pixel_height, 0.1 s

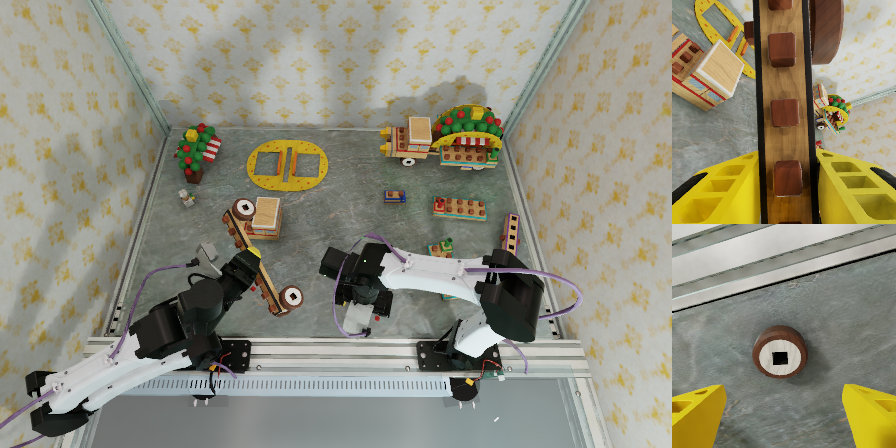R 69 883 272, -1 100 -1, -97 -1 25, 78. L -183 750 343, 38 25 89, 51 -86 2, 31. Camera 954, 1 87 49, 100 -1 0

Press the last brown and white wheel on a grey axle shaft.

R363305069501499498500 L251256205500500500469
